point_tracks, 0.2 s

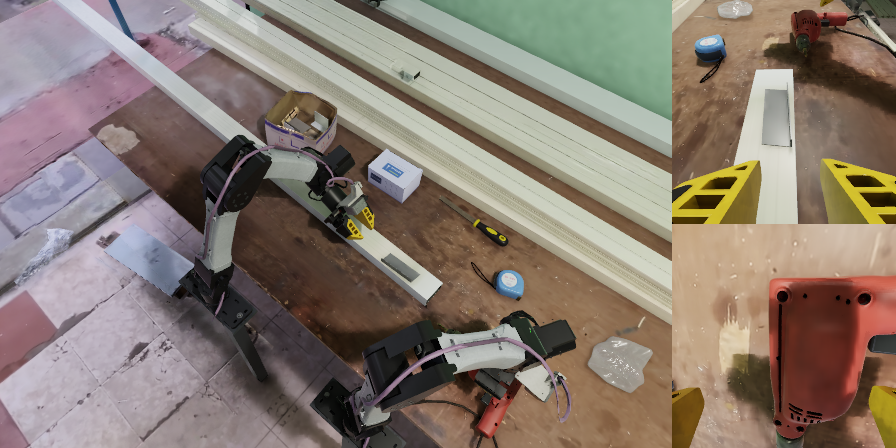R 363 303 1000, 19 40 90, -61 76 -21, 94. L 71 17 1156, 68 73 0, -67 62 -40, 33. Camera 1107, 0 -53 -85
0: (512.1, 355.8, 0.893)
1: (517.6, 342.4, 1.012)
2: (489.3, 385.7, 0.988)
10: (331.7, 195.5, 1.156)
11: (357.2, 237.4, 1.146)
12: (371.1, 224.0, 1.167)

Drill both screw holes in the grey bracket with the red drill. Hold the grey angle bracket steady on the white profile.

0: (512.0, 354.0, 0.851)
1: (511.5, 342.6, 0.976)
2: (482.6, 387.3, 0.942)
10: (331.7, 195.5, 1.156)
11: (357.2, 237.5, 1.146)
12: (371.1, 224.1, 1.167)
